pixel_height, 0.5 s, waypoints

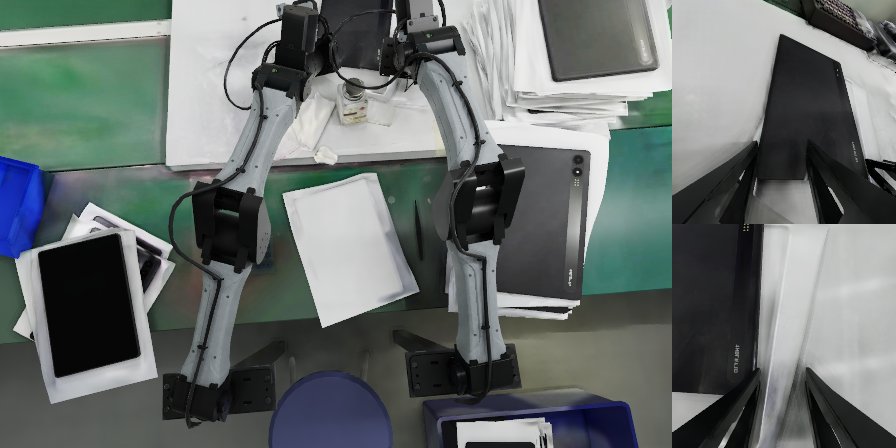R 137 719 494, -1 86 51, 99 6 -9, 45. L -27 712 520, 25 63 73, 93 -36 -1, 50. Camera 766, 0 98 20, 100 0 0

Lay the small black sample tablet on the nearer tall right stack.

R389059045503496505501 L336052057493510465513
